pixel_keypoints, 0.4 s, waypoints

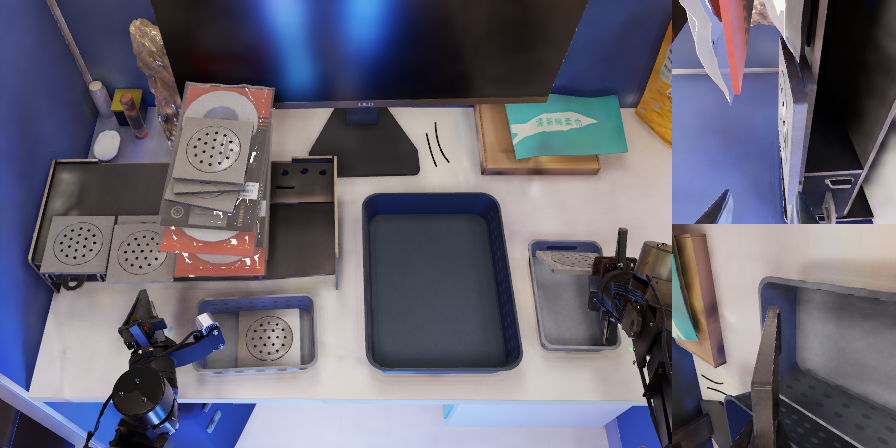R 391 71 974, 2 -23 97, -3 97 23, 9. L -277 115 937, -26 -79 56, 1 58 82, 32. Camera 1005, 0 -51 -86

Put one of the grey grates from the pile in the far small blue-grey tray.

R781623545751571540750589538 L322729522317630519307605515
